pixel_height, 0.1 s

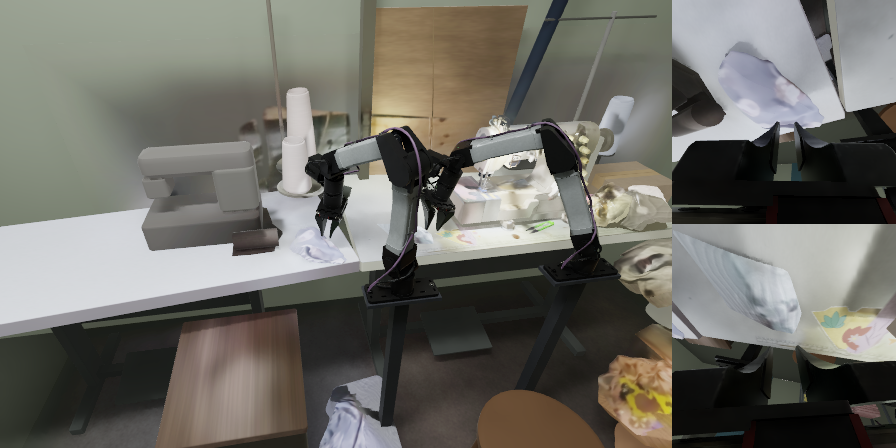R 306 706 1016, -26 96 6, 96 25 16, 36. L -34 692 965, -7 98 16, 95 12 -29, 23. Camera 767, -1 57 82, 100 1 0

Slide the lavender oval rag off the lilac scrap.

R432226055500507499500 L327232072502504505494
